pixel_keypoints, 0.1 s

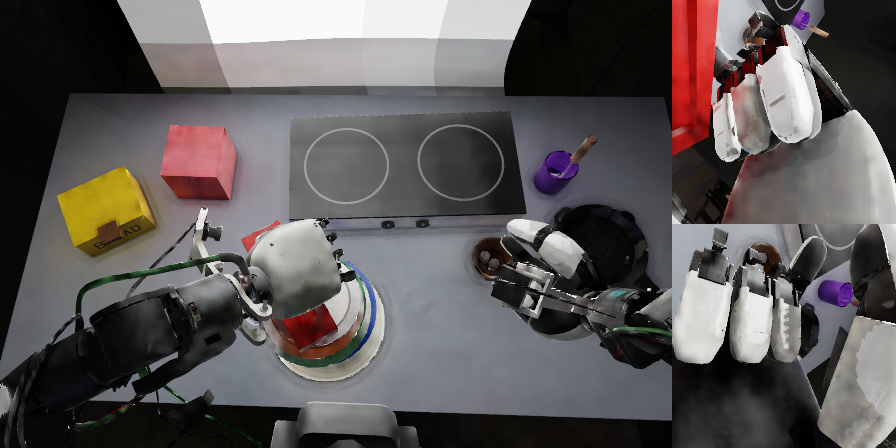R 235 16 673, -7 -86 50, -5 -50 -86, 23, tips 44 96 66, 46 47 72, 26 75 5, 39 74 -10, 51 73 -28. L -60 72 642, 0 35 94, 88 -45 17, 53, tips 17 -111 79, 18 -32 81, 18 -73 13, 35 -73 3, 51 -72 -7. Camera 870, -4 -36 -93

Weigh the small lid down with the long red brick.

R701648500671530503680504496t500500500i500500500 L458546488479580483458594497t500500500m500500500
